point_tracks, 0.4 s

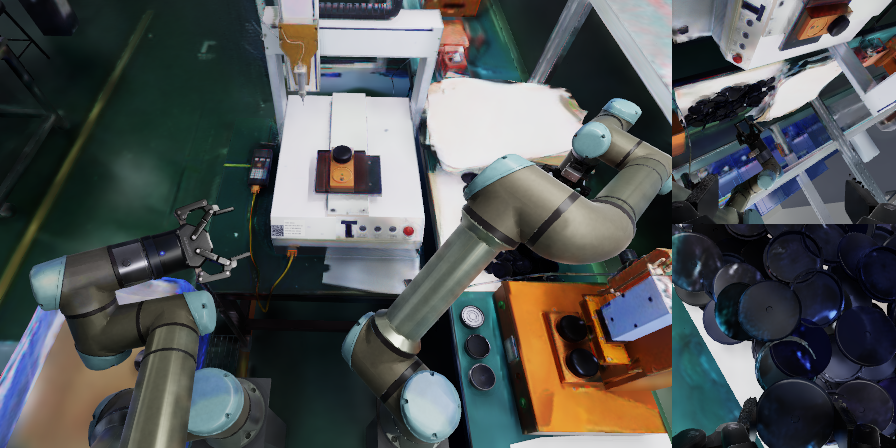R 632 -68 1133, -18 66 73, -74 -58 34, 55. L -184 14 733, 82 -27 50, -31 -95 0, 87. Camera 993, 1 -54 -84
0: (573.3, 170.8, 1.045)
1: (559.4, 208.3, 1.120)
2: (536.1, 194.4, 1.146)
10: (176.9, 250.3, 0.672)
11: (232.2, 204.8, 0.733)
12: (249.7, 257.6, 0.733)

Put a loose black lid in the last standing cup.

0: (575.8, 167.6, 1.035)
1: (555.2, 201.8, 1.118)
2: (544.4, 195.5, 1.129)
10: (176.9, 250.2, 0.672)
11: (232.2, 204.7, 0.732)
12: (249.7, 257.6, 0.733)
